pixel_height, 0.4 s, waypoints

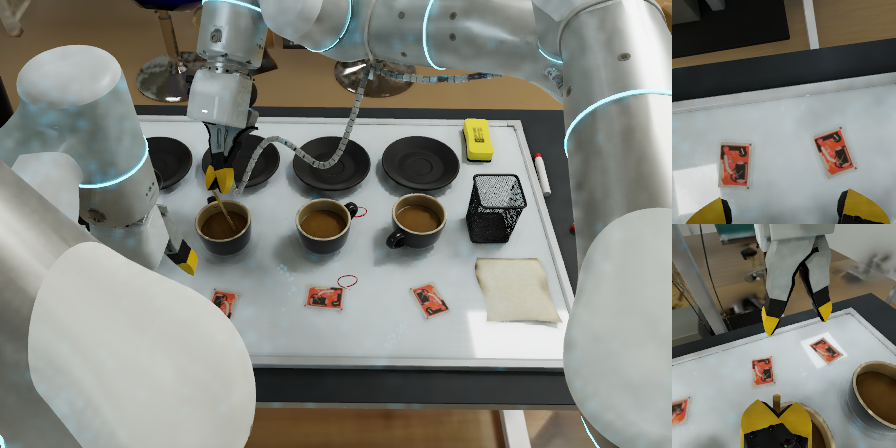R -186 674 622, -18 71 -69, -94 7 32, 4. L -256 720 502, 0 100 0, -98 0 20, 67. Camera 831, 1 77 64, 100 -1 0

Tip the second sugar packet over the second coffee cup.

R207189159509499512496 L165272111500499500501
